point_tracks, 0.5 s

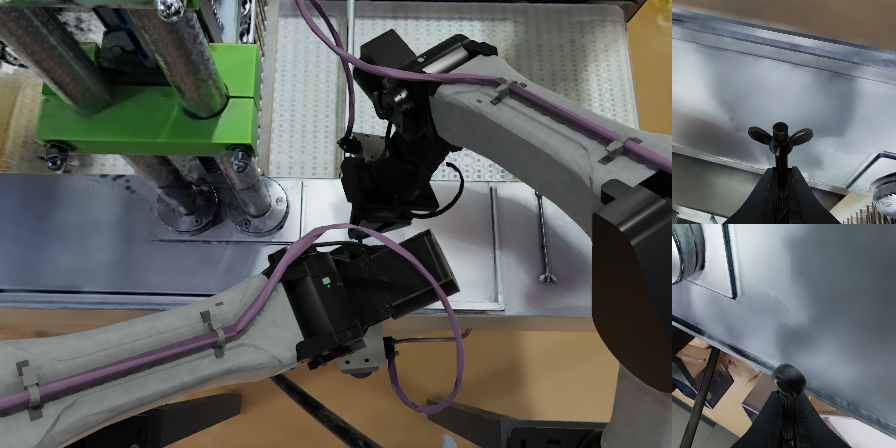R 27 7 655, -39 59 70, 89 4 45, 5. L 30 52 632, 16 -12 98, -97 14 18, 5. Camera 696, 0 -26 -97
0: (407.0, 162.4, 0.570)
1: (349.6, 229.7, 0.649)
2: (367.8, 230.5, 0.661)
10: (347.3, 294.6, 0.514)
11: (351.4, 270.6, 0.634)
12: (372.5, 267.8, 0.630)

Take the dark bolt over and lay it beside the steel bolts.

0: (408.8, 161.4, 0.568)
1: (351.7, 228.8, 0.648)
2: (366.3, 229.6, 0.657)
10: (348.5, 293.7, 0.514)
11: (353.5, 271.3, 0.633)
12: (370.6, 269.2, 0.630)
